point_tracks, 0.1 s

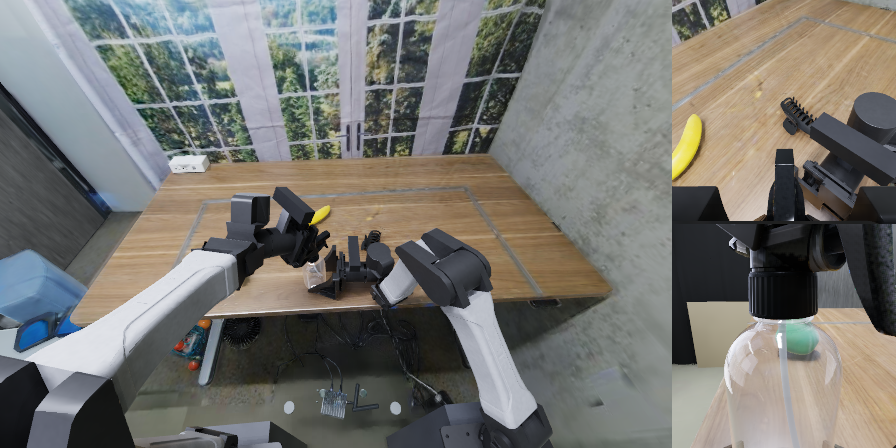R -65 161 708, -100 1 -1, -1 -73 69, 59. L -63 60 601, 62 -9 78, 67 57 -48, 27. Camera 637, 0 -69 -72
0: (355.4, 280.5, 0.709)
1: (312.3, 293.6, 0.681)
2: (313.7, 269.1, 0.735)
10: (268.2, 258.9, 0.508)
11: (316.1, 255.1, 0.590)
12: (303.9, 243.1, 0.612)

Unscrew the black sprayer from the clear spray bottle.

0: (356.8, 279.0, 0.712)
1: (314.1, 284.4, 0.699)
2: (315.1, 272.7, 0.726)
10: (264.1, 257.1, 0.523)
11: (314.3, 264.9, 0.585)
12: (311.9, 258.5, 0.599)
